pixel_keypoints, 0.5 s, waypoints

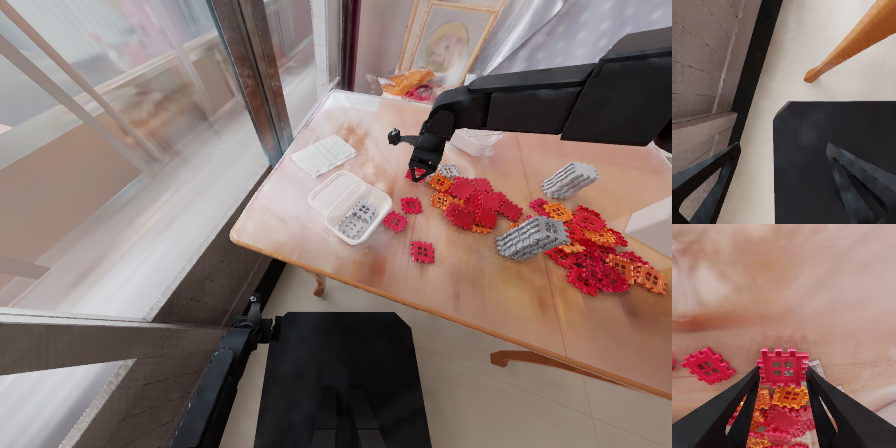R 236 -148 538, 4 51 86, 42 -79 45, 52. L -242 332 635, 0 22 97, 100 1 0, 99. Base. Camera 422, 0 -50 -86

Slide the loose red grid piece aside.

R591364506576434504573411504 L413665500447646500412646500 B500500499
